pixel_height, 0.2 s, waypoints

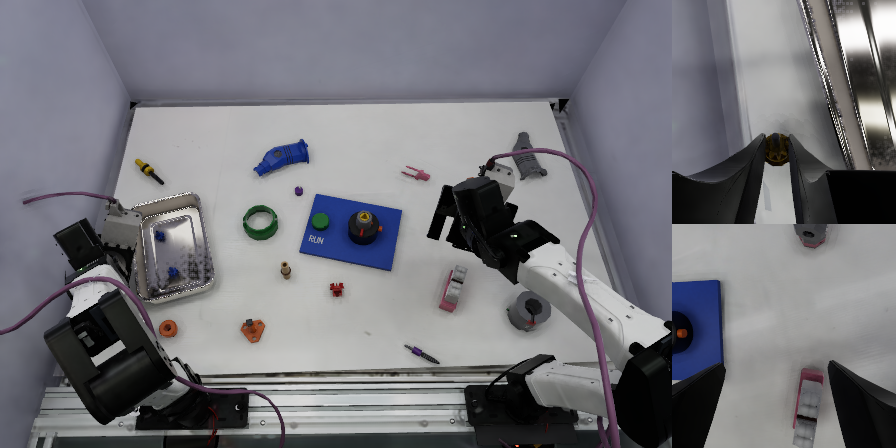R 245 827 460, 6 70 71, 96 15 -23, 86. L -457 922 404, -29 78 55, 93 36 -3, 20. Camera 969, 0 87 50, 100 -1 0

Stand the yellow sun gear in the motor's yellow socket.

R453227152508482515500 L118261088511507495480
